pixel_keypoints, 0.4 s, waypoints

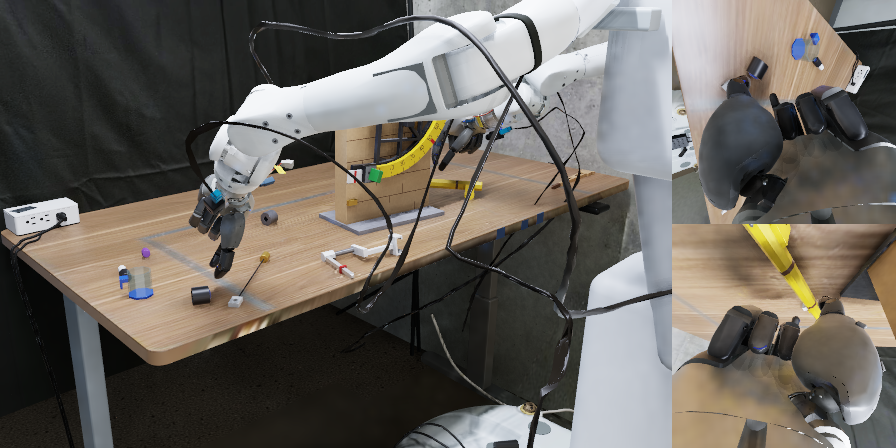R 266 -151 1728, -20 92 33, 11 35 -93, 42, tips -84 -138 224, -81 -188 225, -38 -138 130, -17 -140 127, 0 -149 119. L -203 71 1137, -47 87 14, -31 -31 90, 41, tips -58 145 220, -59 197 221, -22 149 125, -2 151 121, 15 158 110. Camera 496, 0 -95 -32

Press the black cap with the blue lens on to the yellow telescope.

R615341516599405511600411506t500499500i500500500 L412470500377553502382575498t500500500i500499500l500500500
